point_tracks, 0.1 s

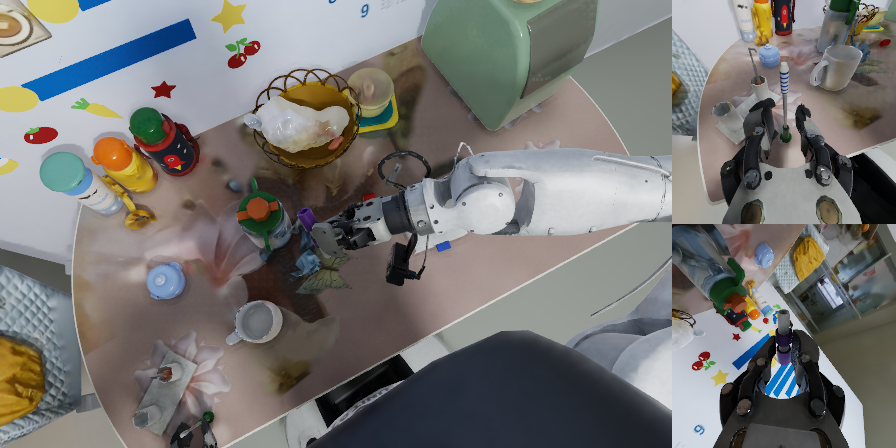R -24 17 637, -90 25 35, -16 58 -80, 20. L -263 378 757, -22 -87 45, 98 -21 6, 27. Camera 914, 0 -26 -97
0: (393.5, 215.5, 0.594)
1: (323.1, 227.5, 0.653)
2: (318.3, 243.0, 0.620)
10: (199.0, 502.1, 0.702)
11: (207.3, 423.5, 0.758)
12: (182.4, 429.6, 0.755)

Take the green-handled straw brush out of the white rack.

0: (393.5, 215.5, 0.594)
1: (322.0, 231.3, 0.645)
2: (319.6, 238.9, 0.629)
10: (198.9, 501.5, 0.703)
11: (207.1, 423.0, 0.758)
12: (182.2, 429.1, 0.755)
